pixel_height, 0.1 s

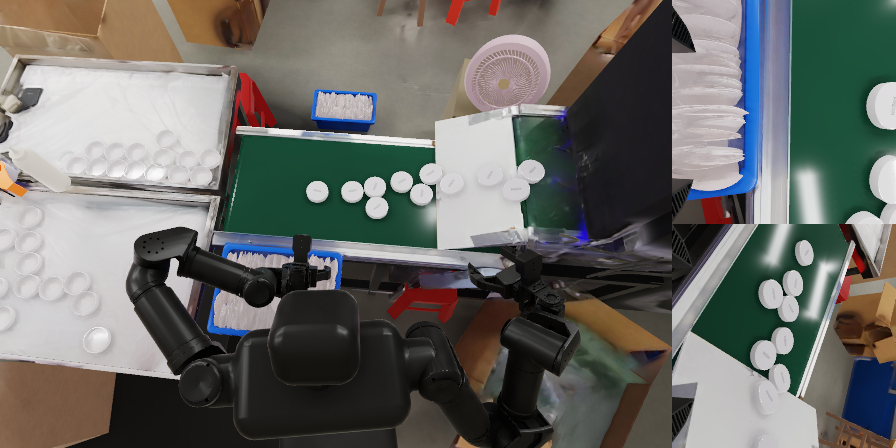R 376 990 292, -37 58 73, 89 0 46, 94. L -103 1154 304, 6 89 45, 99 -2 -10, 94. Camera 1245, -2 93 36, 100 2 0

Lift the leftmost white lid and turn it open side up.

L309271084497500503500
